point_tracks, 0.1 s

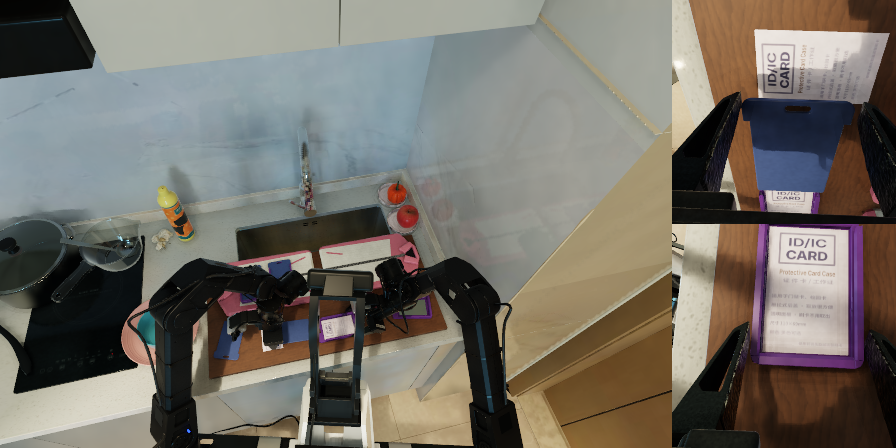R 48 269 1082, -74 50 45, -21 -81 55, 66. L -162 284 1032, -8 59 81, -17 -80 57, 67. Camera 1071, 1 -57 -82
0: (388.8, 304.3, 1.028)
1: (357.4, 337.3, 1.058)
2: (350.1, 307.6, 1.105)
10: (272.0, 314.1, 0.935)
11: (272.8, 317.1, 1.057)
12: (275.5, 348.9, 1.007)

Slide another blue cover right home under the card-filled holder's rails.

0: (388.7, 304.3, 1.028)
1: (356.8, 334.8, 1.062)
2: (350.7, 309.9, 1.102)
10: (278.3, 313.3, 0.938)
11: (278.2, 319.3, 1.054)
12: (280.8, 345.0, 1.014)
